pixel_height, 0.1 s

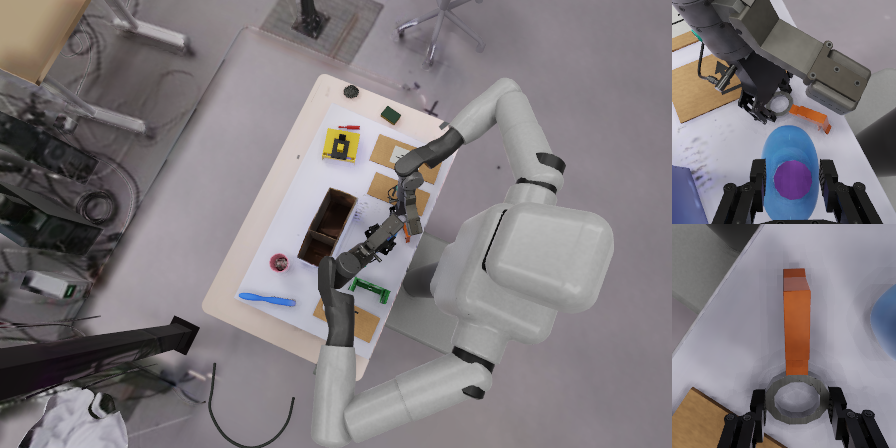R 233 1223 256, 7 95 -30, -97 0 -23, 43. L 153 1037 169, 53 71 46, 66 0 -75, 38. Camera 1240, 0 98 19, 100 0 0

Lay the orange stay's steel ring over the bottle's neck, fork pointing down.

R402217024500500500457 L386235208500500500518
